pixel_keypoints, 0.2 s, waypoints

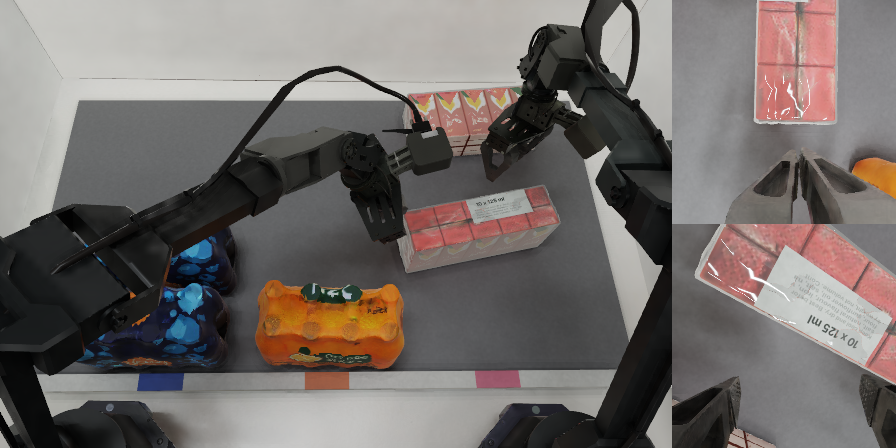R 267 -96 817, -10 66 74, -70 48 -53, 67. L 88 -20 750, 45 31 84, 20 88 -43, 0. Camera 852, 1 -42 -91

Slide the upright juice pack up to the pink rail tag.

R675313518677406496626414529 L533421463569477468566459467
